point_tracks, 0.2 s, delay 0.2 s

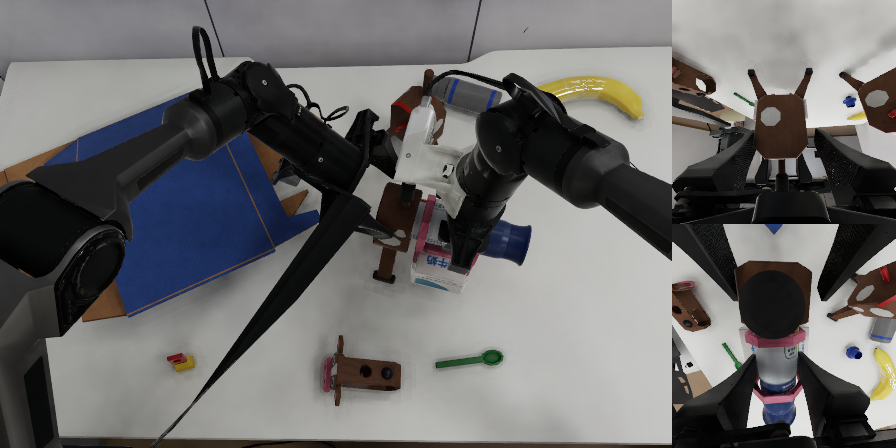R 142 1 763, -8 37 93, 28 -88 38, 49. L 63 -26 777, 70 47 54, 29 -88 38, 75. Camera 851, -5 -40 -92
0: (486.3, 181.0, 0.652)
1: (449.8, 250.8, 0.750)
2: (462.2, 199.6, 0.776)
10: (316.7, 150.1, 0.713)
11: (398.3, 169.3, 0.795)
12: (377.7, 237.2, 0.760)

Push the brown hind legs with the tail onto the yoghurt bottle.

0: (489.9, 178.5, 0.652)
1: (457.8, 231.3, 0.759)
2: (462.6, 212.9, 0.768)
10: (304.8, 131.1, 0.697)
11: (389.6, 149.5, 0.781)
12: (355.9, 224.1, 0.757)
